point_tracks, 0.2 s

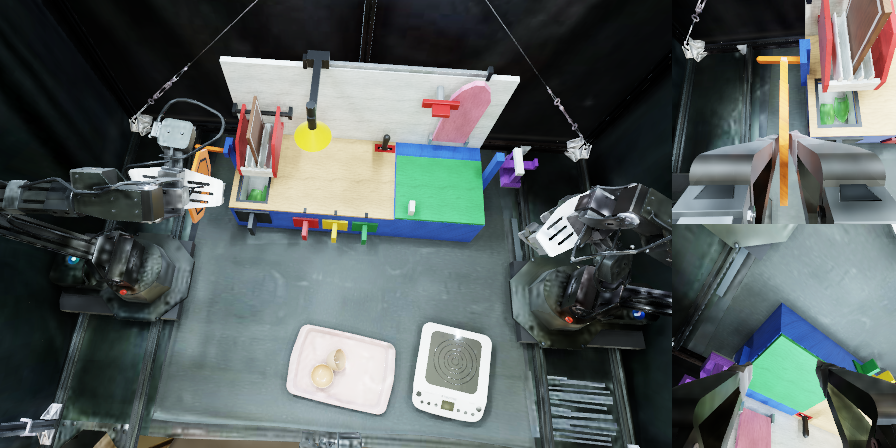R 372 7 790, -15 17 97, -82 53 -22, 49. L -270 -76 798, -5 -25 97, 99 12 8, 6. Camera 990, 1 -38 -93
0: (580.9, 215.4, 0.673)
1: (548.5, 217.9, 0.797)
2: (521.9, 237.7, 0.783)
10: (171.8, 195.5, 0.682)
11: (199.4, 184.5, 0.799)
12: (185.5, 182.7, 0.797)

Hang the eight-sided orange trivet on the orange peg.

0: (581.1, 215.4, 0.673)
1: (548.7, 217.8, 0.797)
2: (521.8, 237.9, 0.782)
10: (143.0, 182.1, 0.710)
11: (171.0, 170.9, 0.826)
12: (160.4, 169.4, 0.824)
